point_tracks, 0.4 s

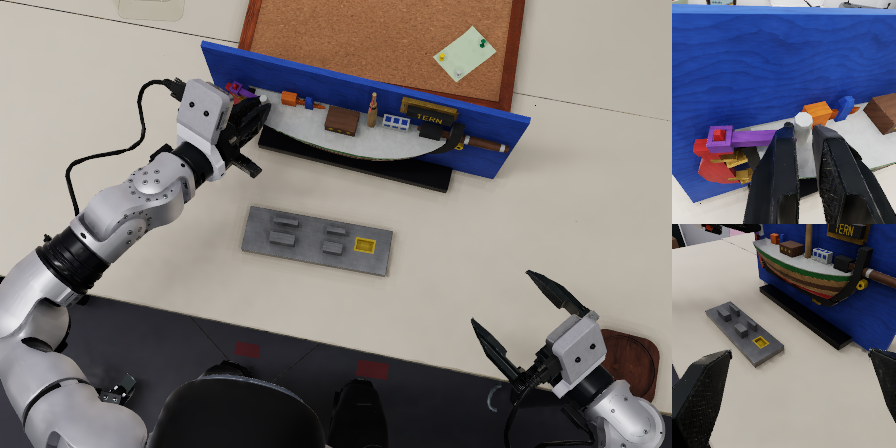R 189 87 785, -62 -68 39, 78 -61 17, 81. L -91 -140 853, 59 -63 51, 80 51 -31, 10. Camera 940, 0 -26 -96
0: (589.9, 387.0, 0.738)
1: (473.4, 331.8, 0.776)
2: (540.7, 274.7, 0.793)
10: (190.1, 165.4, 0.792)
11: (269.6, 112.6, 0.848)
12: (250.6, 101.2, 0.858)

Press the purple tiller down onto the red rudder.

0: (590.0, 387.0, 0.738)
1: (473.2, 332.1, 0.776)
2: (541.2, 274.3, 0.793)
10: (188.0, 167.5, 0.791)
11: (271.0, 116.4, 0.846)
12: (245.4, 100.9, 0.858)
